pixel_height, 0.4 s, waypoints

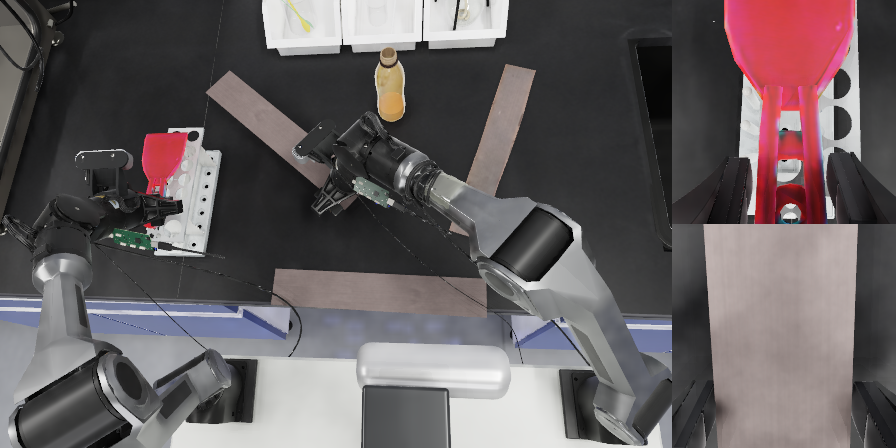R -93 787 365, -22 96 17, 67 2 74, 64. L -403 697 314, 1 86 51, 100 1 -2, 35. Camera 834, -13 93 35, 99 14 0

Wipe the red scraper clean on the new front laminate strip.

R340178076506500504460 L156207123500501500465
